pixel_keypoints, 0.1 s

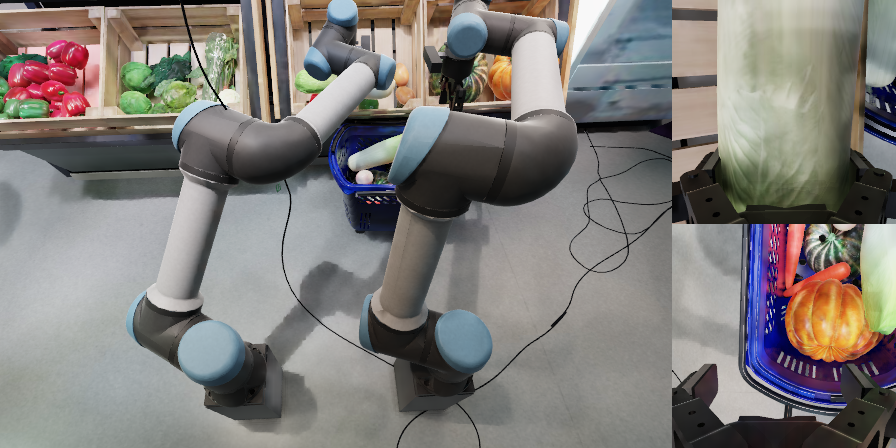R 301 -308 1011, 2 66 75, -4 -75 66, 84. L 22 -451 1193, 2 24 97, 1 97 -24, 69. Camera 1271, -1 -54 -84

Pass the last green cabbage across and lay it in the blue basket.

R619265501614346497604313503 L509263447510302464511278447
